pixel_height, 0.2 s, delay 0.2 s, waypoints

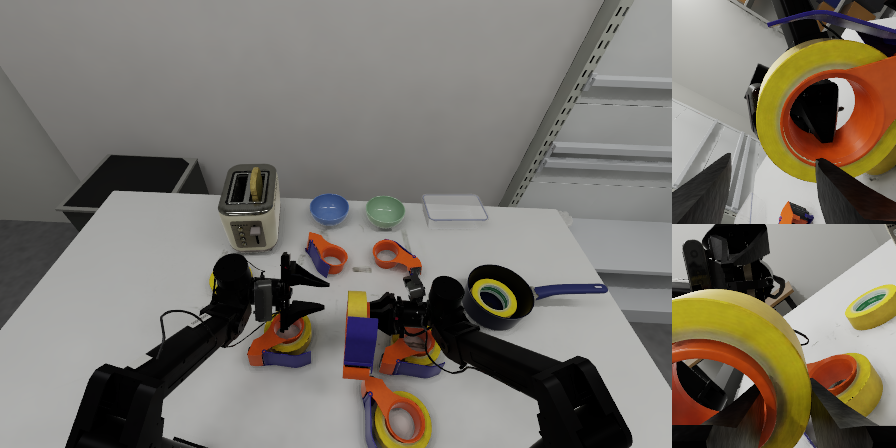R 66 647 358, -100 1 7, 6 59 80, 27. L -20 583 359, 100 1 -7, -4 86 -51, 49. Camera 802, 1 72 70, 100 -2 0

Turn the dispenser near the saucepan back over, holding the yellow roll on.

R361310158501500500473 L321295218499499500499
